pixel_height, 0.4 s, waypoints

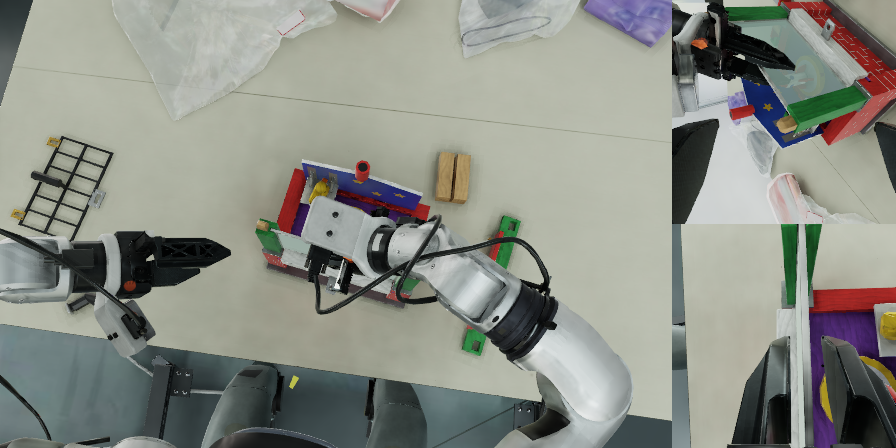R -19 682 144, -67 71 20, 29 0 96, 16. L -140 613 111, 83 54 13, -54 84 -8, 82. Camera 837, 0 97 24, 100 0 0

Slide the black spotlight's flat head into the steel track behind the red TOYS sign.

R319246164499499501501 L201259219497494504460
